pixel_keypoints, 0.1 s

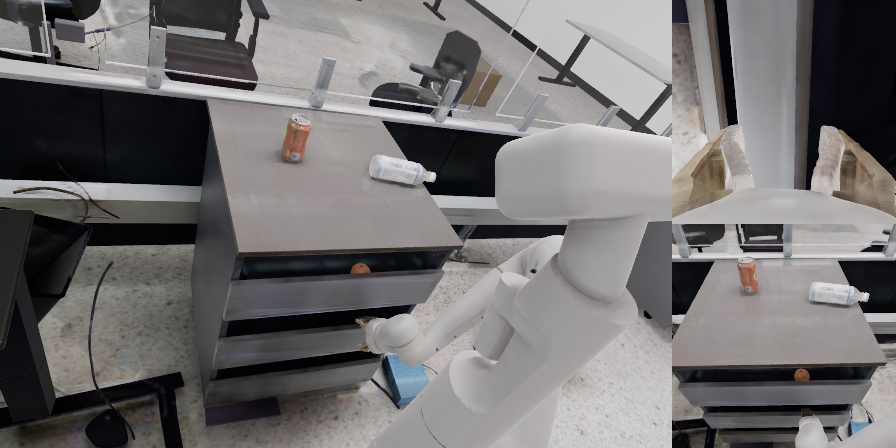R 76 327 1327, -41 15 90, -6 -99 14, 62. Camera 700, 29 -71 -64

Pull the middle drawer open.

R543667507525683506523642506
